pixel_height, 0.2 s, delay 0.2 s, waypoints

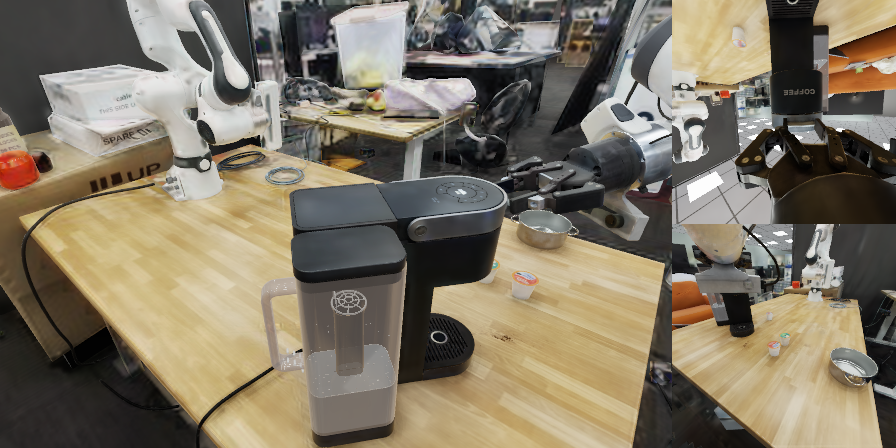R 234 235 476, -96 22 -17, 16 -5 -99, 52. Camera 529, -1 50 87, 100 3 0

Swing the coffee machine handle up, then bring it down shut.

R500204282504499505459
